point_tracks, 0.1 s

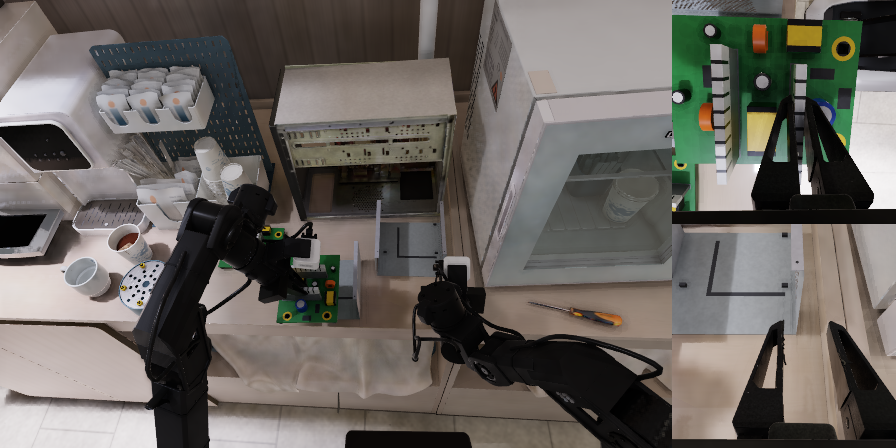R 216 100 837, 13 -49 86, 99 1 -15, 28. L -59 115 765, 57 49 66, -4 82 -57, 6. Camera 845, -12 -56 -82
0: (454.5, 318.3, 0.734)
1: (435.5, 275.7, 0.840)
2: (461.0, 276.4, 0.833)
10: (255.2, 259.9, 0.686)
11: (301.9, 296.0, 0.758)
12: (303.1, 282.7, 0.773)

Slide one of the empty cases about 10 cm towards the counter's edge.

0: (454.5, 318.3, 0.734)
1: (435.2, 275.7, 0.841)
2: (461.4, 276.4, 0.833)
10: (263.4, 258.2, 0.696)
11: (308.6, 292.2, 0.770)
12: (309.5, 282.1, 0.781)
